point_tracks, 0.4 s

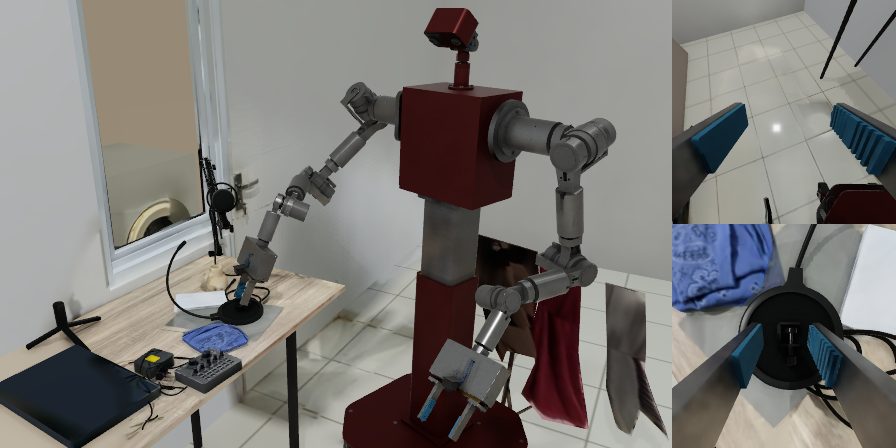R -275 213 1727, -37 92 13, -48 -31 82, 41. L 213 411 1217, -54 82 -21, -63 -23 74, 74. Base. Camera 855, 0 -94 -34
0: (256.2, 259.3, 1.712)
1: (245.6, 301.2, 1.702)
2: (238.2, 292.7, 1.753)
10: (468.2, 373.0, 1.242)
11: (422.5, 412.9, 1.252)
12: (457.1, 434.9, 1.182)
base: (0.000, 0.000, 0.000)

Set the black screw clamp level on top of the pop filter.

0: (258.8, 254.6, 1.712)
1: (248.0, 296.3, 1.702)
2: (240.7, 288.1, 1.752)
10: (468.3, 373.1, 1.242)
11: (422.6, 413.0, 1.252)
12: (457.2, 434.9, 1.182)
